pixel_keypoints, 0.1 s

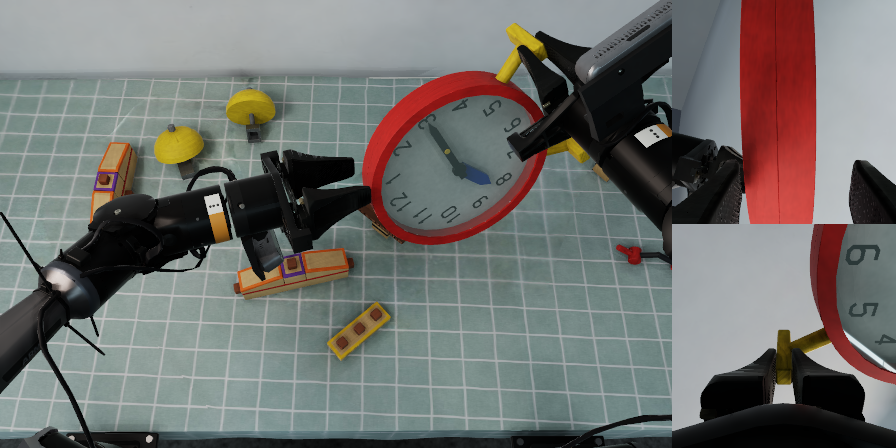R 187 -159 545, -40 -74 54, -80 57 18, 12. L 14 -42 615, 95 -23 19, -30 -63 72, 45. Camera 852, 0 -40 -92

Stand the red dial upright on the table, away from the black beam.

R789369497715226494697245491 L415479504517417503536474505
